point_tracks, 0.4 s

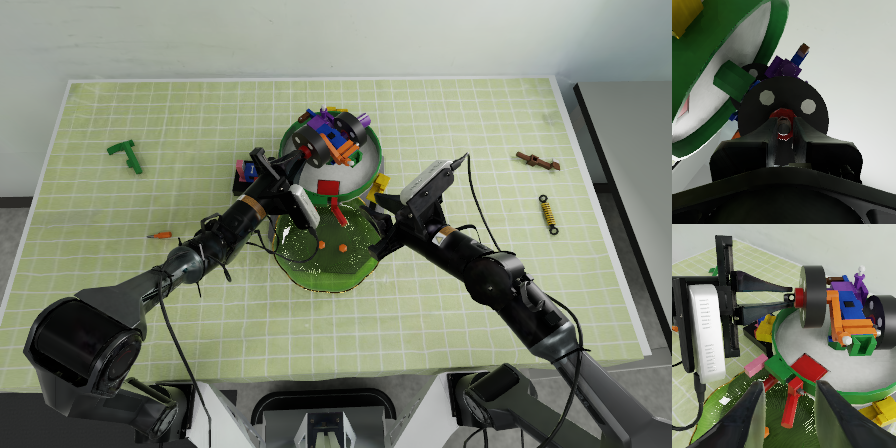R 61 -29 647, -63 -42 66, 72 -62 30, 26. L -73 -124 763, 52 -69 50, -38 -71 -60, 12. Camera 868, 3 -41 -91
0: (431.9, 238.6, 0.568)
1: (363.8, 214.5, 0.640)
2: (383.5, 197.3, 0.653)
10: (259.1, 201.1, 0.703)
11: (294.1, 152.7, 0.753)
12: (301.3, 166.0, 0.772)

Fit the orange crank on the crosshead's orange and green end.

0: (432.0, 238.6, 0.568)
1: (363.7, 214.7, 0.640)
2: (383.9, 197.0, 0.654)
10: (254.8, 198.7, 0.715)
11: (293.1, 157.9, 0.776)
12: (298.9, 166.4, 0.783)
